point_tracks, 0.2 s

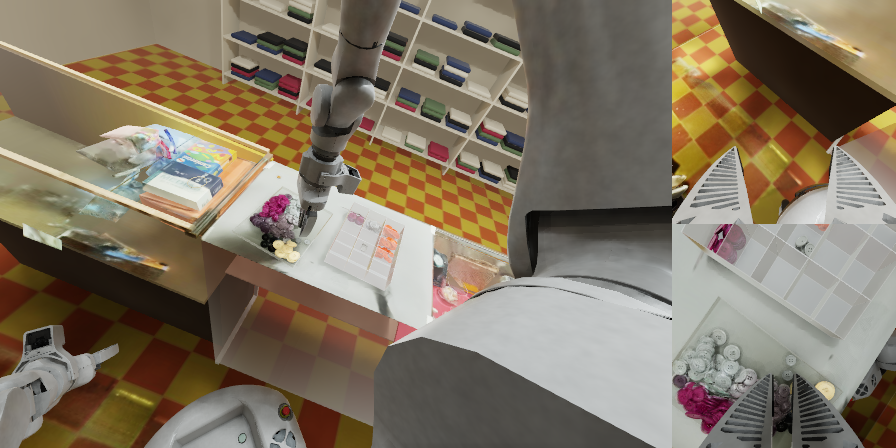R -88 12 723, -28 65 71, 21 76 -62, 24. L -606 324 647, -47 22 85, 84 -18 51, 119. Base. Head -34 51. Camera 586, 27 -66 -70
0: (312.8, 195.8, 0.638)
1: (302.1, 222.1, 0.737)
2: (304.3, 234.9, 0.709)
10: (62.7, 371.6, 0.545)
11: (118.5, 347.5, 0.683)
12: (41.6, 373.0, 0.612)
base: (0.000, 0.000, 0.000)
head: (-0.589, 0.899)

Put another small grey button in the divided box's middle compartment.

0: (311.7, 204.3, 0.654)
1: (301.5, 229.4, 0.752)
2: (303.7, 242.0, 0.725)
10: (62.7, 371.6, 0.545)
11: (118.4, 347.4, 0.683)
12: (41.6, 372.9, 0.612)
